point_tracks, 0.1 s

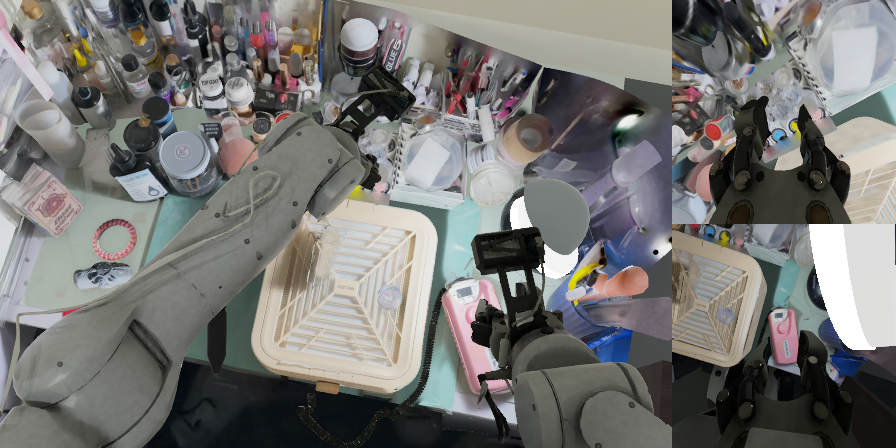R 194 95 884, -8 -28 96, 99 -14 4, 37. L 33 -94 1050, 25 -13 96, 73 68 -9, 37. Camera 1027, 0 -30 -95
0: (535.1, 349.6, 0.770)
1: (477.4, 308.5, 0.883)
2: (524.7, 301.6, 0.886)
10: (338.9, 160.6, 0.935)
11: (374.7, 170.0, 1.047)
12: (345.0, 142.7, 1.053)

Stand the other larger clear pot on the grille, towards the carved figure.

0: (535.2, 349.5, 0.769)
1: (477.2, 308.6, 0.883)
2: (525.0, 301.5, 0.886)
10: (338.4, 162.5, 0.941)
11: (373.8, 171.6, 1.054)
12: (344.3, 144.4, 1.059)
